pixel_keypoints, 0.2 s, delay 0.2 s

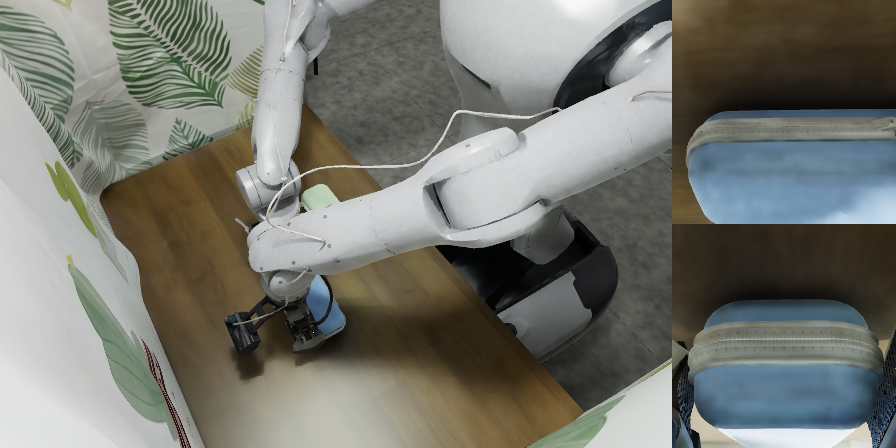R -74 117 963, 18 79 59, 87 -40 27, 83. L -79 188 888, 1 57 82, -49 -72 50, 120. Camera 873, -1 -57 -82

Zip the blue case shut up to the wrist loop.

R451517500448594503481570497 L459615528449611526482701524
